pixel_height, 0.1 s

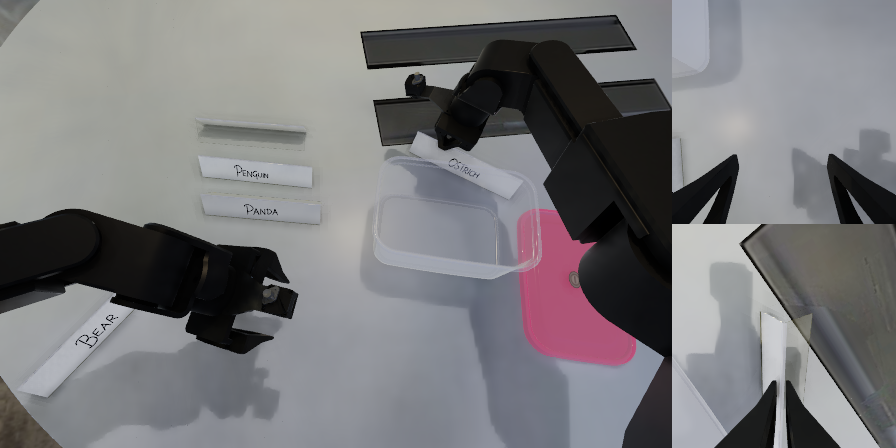R 203 518 374, -8 99 6, 47 -2 88, 7. L -74 458 75, 53 85 -7, -24 7 -97, 69. Camera 562, 2 92 39, 100 -2 0

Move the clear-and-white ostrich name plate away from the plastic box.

R446140054500500501493 L272307104500500500501
